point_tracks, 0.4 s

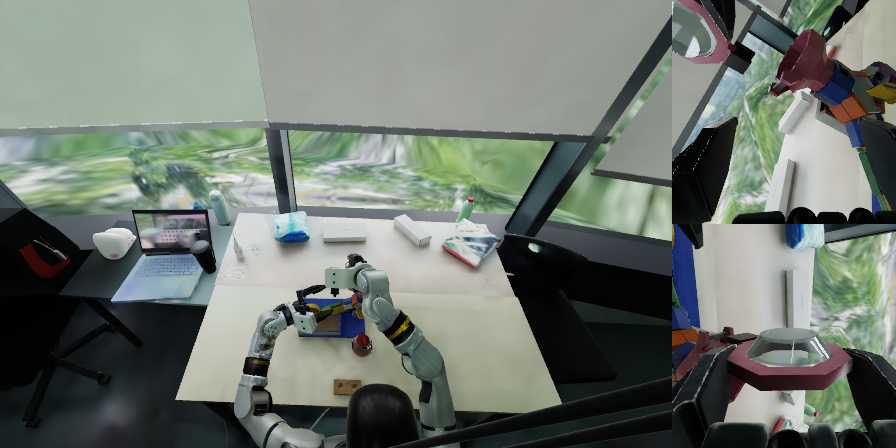R 43 123 813, -25 -6 97, 1 -100 -6, 60. L -23 213 848, 88 -29 38, 20 94 26, 69. Camera 1016, 0 -70 -71
0: (367.2, 280.1, 0.697)
1: (351.6, 284.1, 0.816)
2: (351.9, 254.9, 0.811)
10: (287.8, 317.4, 0.803)
11: (331.1, 313.5, 0.860)
12: (324.4, 285.7, 0.837)

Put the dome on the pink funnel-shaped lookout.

0: (367.4, 282.4, 0.708)
1: (352.1, 278.9, 0.825)
2: (352.3, 264.7, 0.823)
10: (287.9, 317.3, 0.803)
11: (331.2, 313.7, 0.860)
12: (324.5, 285.5, 0.836)
